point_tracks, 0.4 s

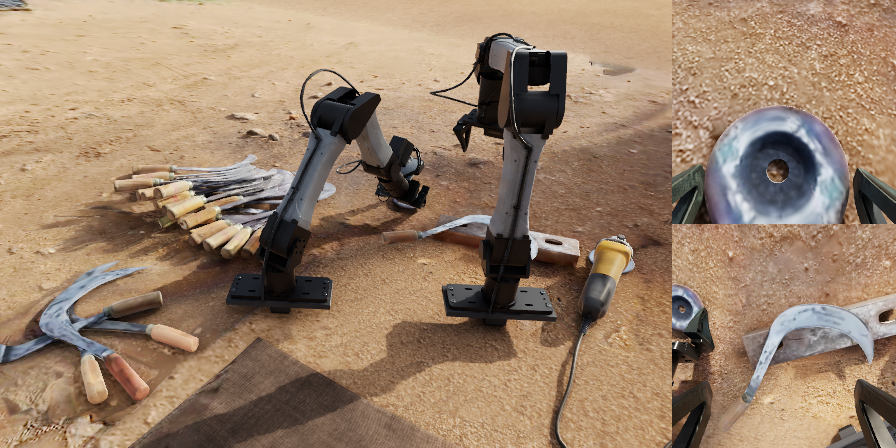R 360 -176 1147, 10 76 64, 81 32 -50, 98. L 208 -76 1382, 41 29 87, 82 31 -48, 98. Camera 701, 0 -84 -54
0: (490.8, 105.3, 1.070)
1: (462.2, 145.3, 1.177)
2: (509.4, 157.1, 1.118)
10: (395.1, 183.0, 1.278)
11: (425.9, 203.8, 1.354)
12: (389.7, 192.2, 1.411)

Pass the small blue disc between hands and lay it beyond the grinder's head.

0: (490.8, 105.4, 1.070)
1: (462.2, 145.4, 1.177)
2: (509.4, 157.1, 1.118)
10: (394.8, 184.2, 1.278)
11: (417.9, 203.3, 1.364)
12: (395.8, 196.1, 1.399)
